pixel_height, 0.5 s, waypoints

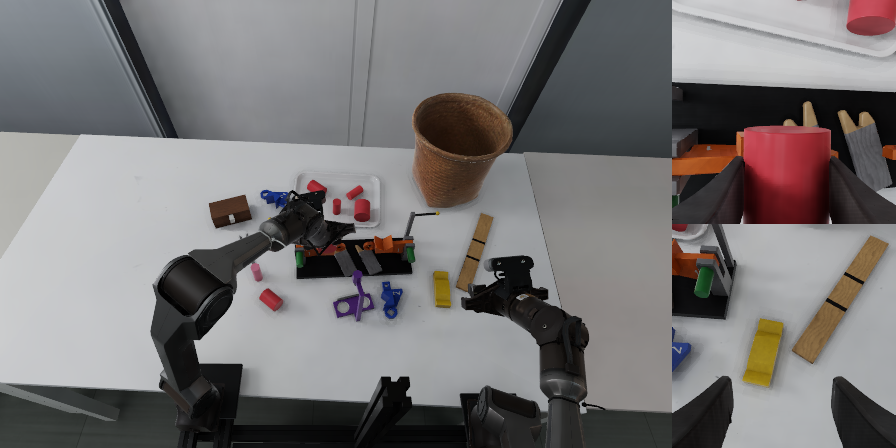R 325 749 349, -11 75 65, 99 2 14, 59. L -12 826 511, 19 91 36, 97 -22 6, 45. Camera 937, 1 83 56, 100 -2 0

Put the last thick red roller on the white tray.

R488284196503501500501 L323206164502505500455
